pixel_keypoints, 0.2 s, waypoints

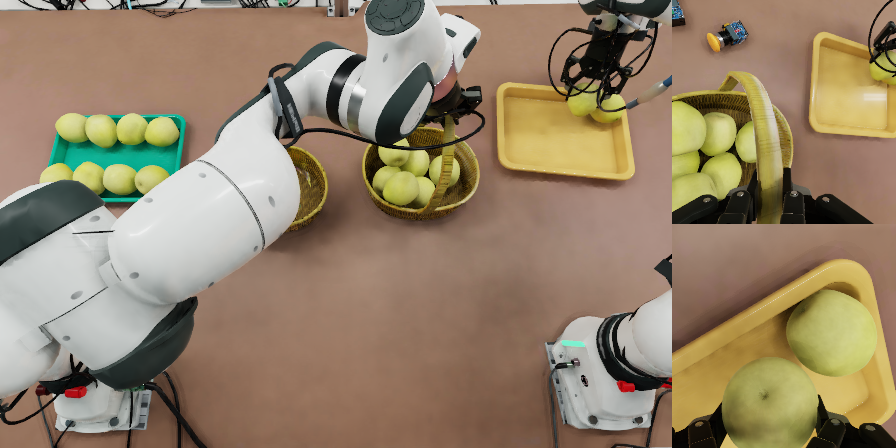R 623 -309 1037, 2 72 69, 81 39 -43, 70. L 216 -199 782, 43 13 90, 90 -12 -41, 21. Camera 938, -1 -35 -94

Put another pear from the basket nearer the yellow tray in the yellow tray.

R759258522729323512750331529 L600306500618343505607346495
